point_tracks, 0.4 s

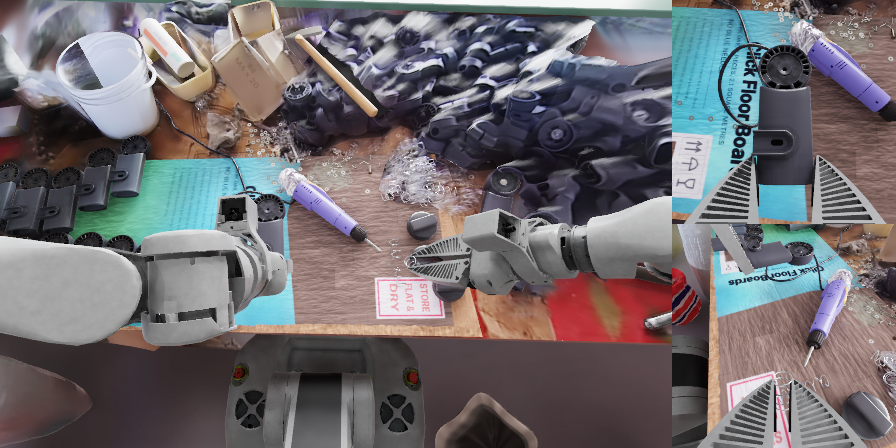R 144 70 625, -61 16 77, 27 -88 40, 14. L -120 76 621, -1 9 100, 100 -8 1, 60. Camera 700, -1 -41 -91
0: (481.1, 258.0, 0.532)
1: (416.0, 272.8, 0.618)
2: (419.5, 255.0, 0.632)
10: (251.3, 270.0, 0.501)
11: (290.1, 265.4, 0.621)
12: (244.4, 269.0, 0.620)

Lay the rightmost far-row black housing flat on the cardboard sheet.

0: (463.9, 262.2, 0.561)
1: (396.2, 268.9, 0.633)
2: (399.3, 254.5, 0.644)
10: (289.6, 296.6, 0.493)
11: (319.9, 286.7, 0.613)
12: (277.1, 289.3, 0.612)
